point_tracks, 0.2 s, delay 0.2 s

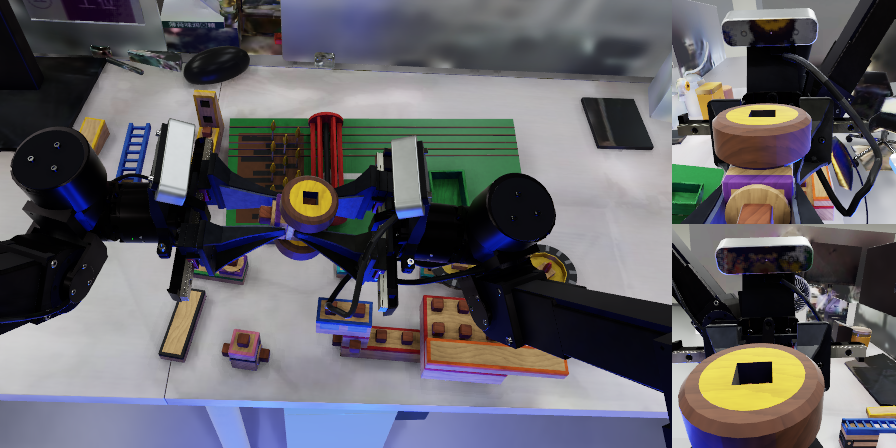R -27 -5 553, -98 -11 -15, 2 -86 52, 31. L -58 -8 549, 100 2 -1, -2 87 -50, 31. Camera 701, 4 -57 -82
0: (429.4, 232.7, 0.571)
1: (306.1, 242.8, 0.540)
2: (308.4, 196.7, 0.566)
10: (146.3, 213.8, 0.551)
11: (271.9, 239.7, 0.536)
12: (275.9, 193.2, 0.562)

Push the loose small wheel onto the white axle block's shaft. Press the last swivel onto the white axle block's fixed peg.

0: (429.5, 232.5, 0.571)
1: (306.8, 228.3, 0.548)
2: (307.7, 210.2, 0.558)
10: (146.3, 213.7, 0.551)
11: (271.2, 248.2, 0.532)
12: (276.5, 184.8, 0.567)
